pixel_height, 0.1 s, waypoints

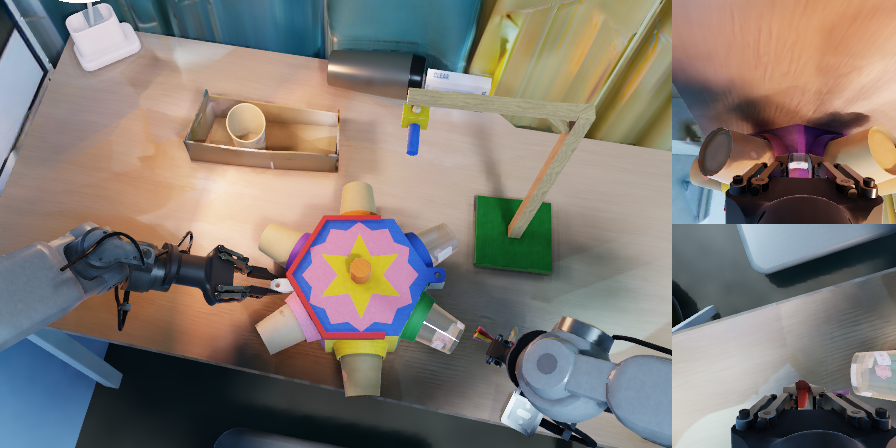R 255 1012 234, 5 96 28, -90 -8 44, 14. L -96 1037 357, 87 50 0, 0 0 100, 22. Camera 1089, 0 91 41, 100 0 0

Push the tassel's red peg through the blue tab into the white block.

R500334098483522520486 L276286052501500501478
